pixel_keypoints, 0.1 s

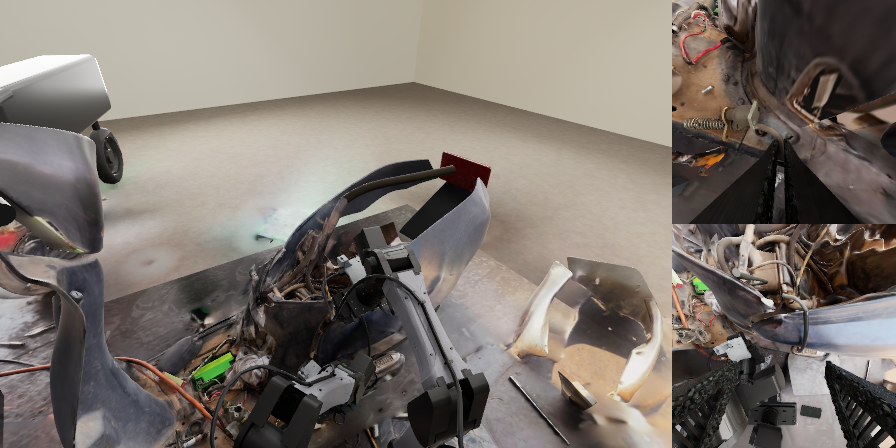R 50 201 829, -24 54 80, 85 -28 45, 92. L -70 464 928, -54 39 75, 61 -43 66, 9. Camera 920, 0 -84 -54

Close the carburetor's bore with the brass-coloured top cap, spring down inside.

R537596500500641498541612502 L496756459476754463470762470
